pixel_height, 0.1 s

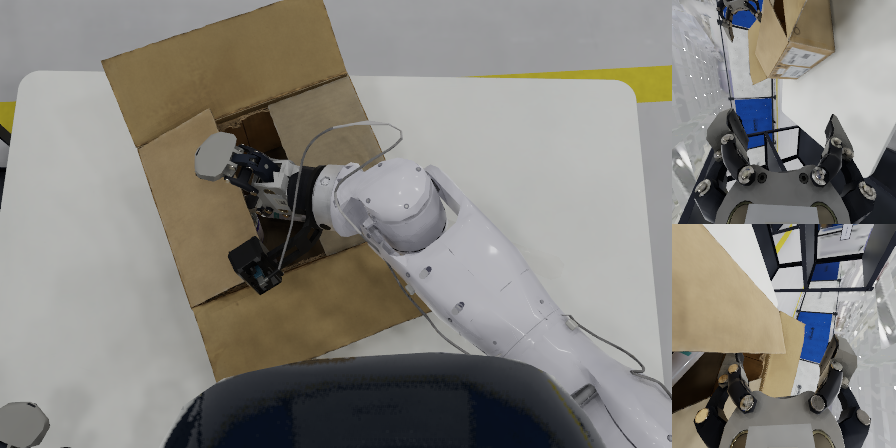R -144 855 294, -89 38 25, -33 -92 23, 107. L -317 860 3, 40 36 84, 6 91 -41, 107. Camera 1089, 0 96 27, 100 0 0

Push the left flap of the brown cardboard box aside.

R198176269501500501500 L053425229
